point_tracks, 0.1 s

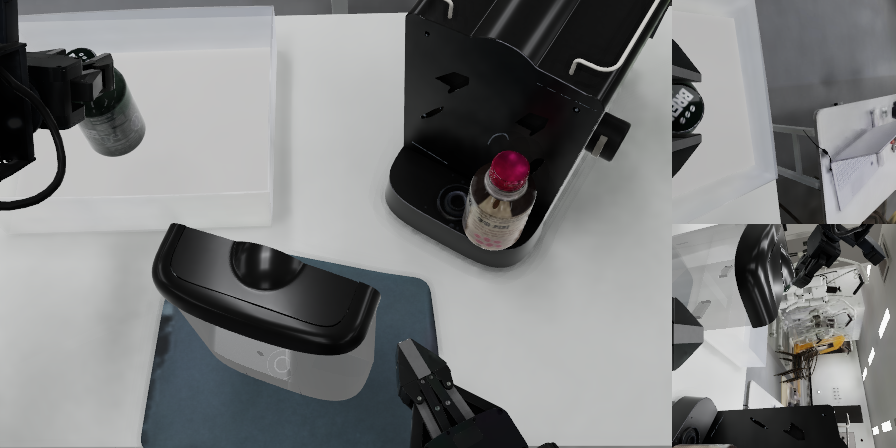R 65 118 683, -46 -75 47, 89 -38 25, 0. L -248 -153 762, 13 -38 91, 99 12 -10, 40. Camera 843, -4 -42 -90
0: (485.6, 484.9, 0.626)
1: (400.4, 364.5, 0.680)
2: (420.3, 354.7, 0.685)
10: (18.9, 95.5, 0.653)
11: (110.8, 69.6, 0.759)
12: (51.5, 63.5, 0.765)

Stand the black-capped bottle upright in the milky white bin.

0: (485.7, 484.9, 0.626)
1: (400.4, 364.5, 0.680)
2: (420.3, 354.7, 0.685)
10: (32.1, 129.5, 0.698)
11: (98.7, 99.0, 0.806)
12: (80.2, 97.2, 0.808)
